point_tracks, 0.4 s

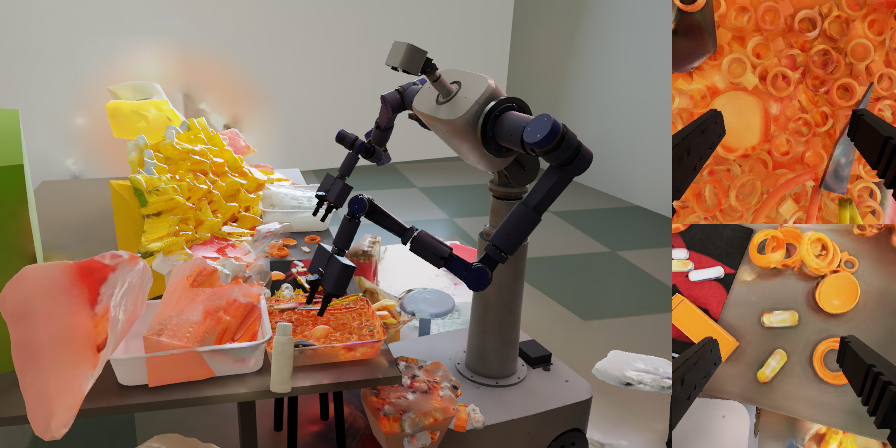R -59 -30 2233, -50 86 6, -42 -31 85, 63. L -53 212 1631, -39 91 15, -43 -32 84, 67. Camera 861, 0 -94 -34
0: (336.3, 186.4, 2.225)
1: (324.2, 219.1, 2.197)
2: (314.8, 212.2, 2.268)
10: (333.3, 263.8, 1.613)
11: (308.9, 298.4, 1.667)
12: (322.4, 312.7, 1.594)

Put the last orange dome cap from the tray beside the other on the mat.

0: (335.2, 185.7, 2.224)
1: (322.9, 218.4, 2.195)
2: (313.5, 211.4, 2.267)
10: (335.6, 278.3, 1.589)
11: (311.0, 313.6, 1.641)
12: (325.8, 328.4, 1.569)
